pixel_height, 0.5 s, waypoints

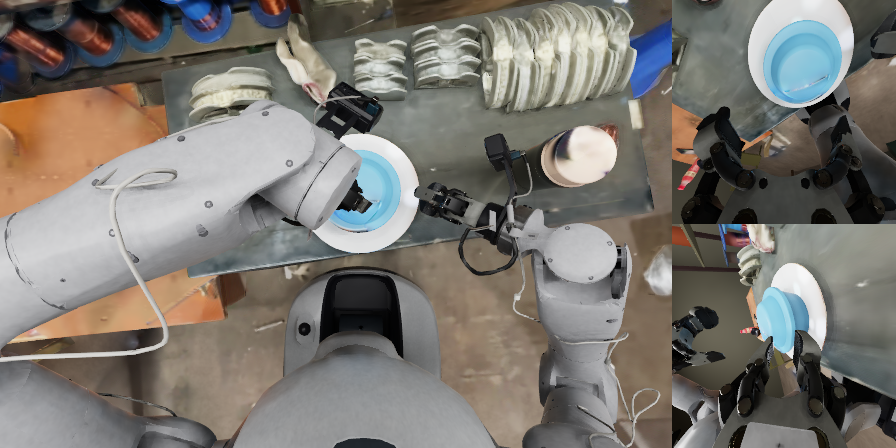R 106 614 60, -76 51 41, 51 85 -12, 27. L -49 536 69, 4 100 7, 84 0 -55, 121. Camera 836, -8 100 1, 100 8 0

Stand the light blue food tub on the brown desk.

R424216194493499511499 L356186263493503504500
